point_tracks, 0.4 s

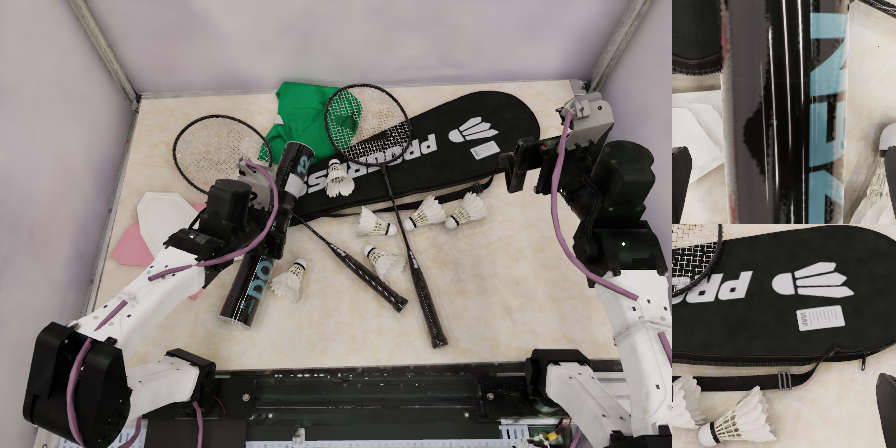R 319 -118 798, -22 -72 66, 97 -24 6, 87. L -145 15 965, 25 -25 94, 95 25 -18, 87. Camera 953, -4 -48 -88
0: (573.3, 201.8, 0.718)
1: (502.2, 158.3, 0.794)
2: (564.6, 143.2, 0.801)
10: (234.8, 250.2, 0.853)
11: (287.1, 238.5, 0.955)
12: (236.7, 224.8, 0.975)

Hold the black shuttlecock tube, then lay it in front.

10: (239.9, 258.6, 0.890)
11: (289.8, 245.5, 0.992)
12: (241.2, 232.1, 1.012)
